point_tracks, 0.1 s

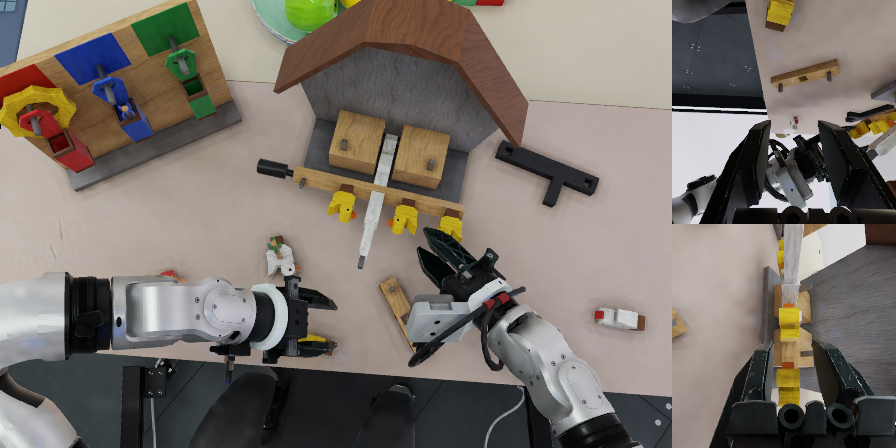R 105 24 732, -56 -63 54, 12 -71 -70, 28. L -8 111 698, 66 20 73, 1 -97 25, 36. Camera 820, 0 -24 -97
0: (501.2, 319.2, 0.667)
1: (423.2, 259.1, 0.749)
2: (432.5, 230.0, 0.715)
10: (244.7, 315.5, 0.611)
11: (328.8, 300.1, 0.705)
12: (328.2, 352.2, 0.691)

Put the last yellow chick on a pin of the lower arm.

0: (501.1, 319.2, 0.667)
1: (423.0, 259.2, 0.748)
2: (432.4, 230.1, 0.715)
10: (248.1, 316.2, 0.627)
11: (318.9, 306.0, 0.731)
12: (312.7, 357.0, 0.718)
